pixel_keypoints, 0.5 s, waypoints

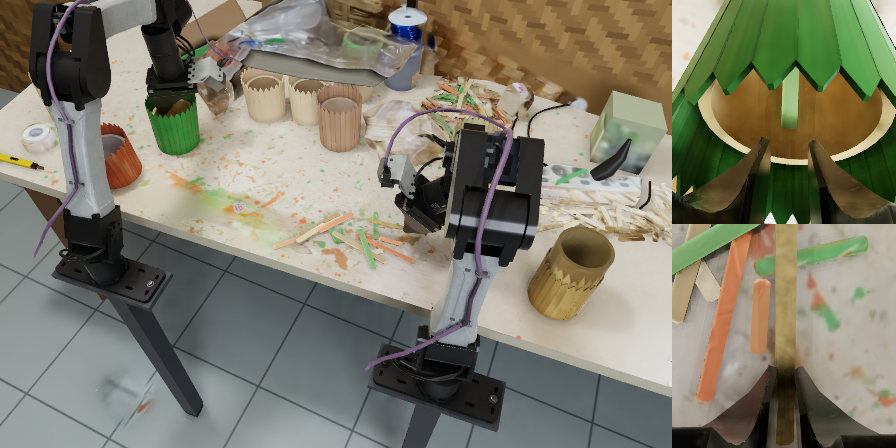R 139 2 1019, -61 30 73, 26 -80 54, 9. L -372 -256 1154, 1 58 81, 10 81 -58, 20. Camera 852, 0 -62 -79

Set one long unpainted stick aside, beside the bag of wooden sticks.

R611444488566464508572454501 L303232455324307469324290463
